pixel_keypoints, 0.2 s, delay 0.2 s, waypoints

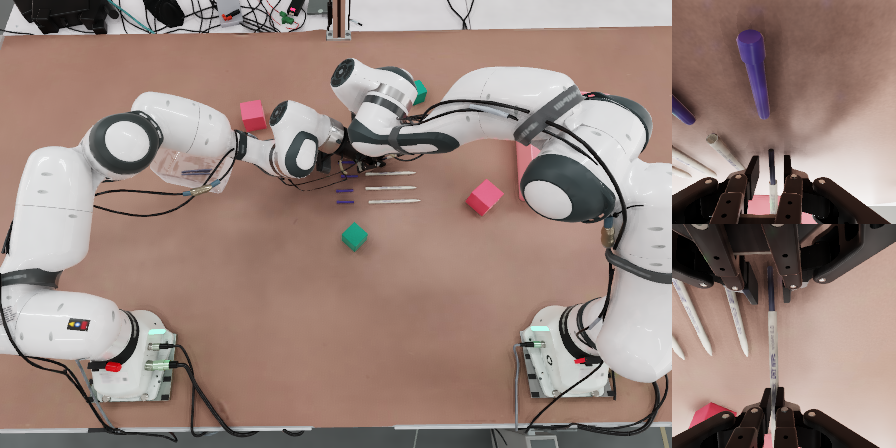R 210 -214 1107, 56 28 78, -3 -93 36, 9. L 130 -187 1166, 76 22 62, -3 -93 36, 27. Camera 1040, -1 -36 -93

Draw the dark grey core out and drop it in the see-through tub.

R557353498576389500575380497 L513383499543400495544409503
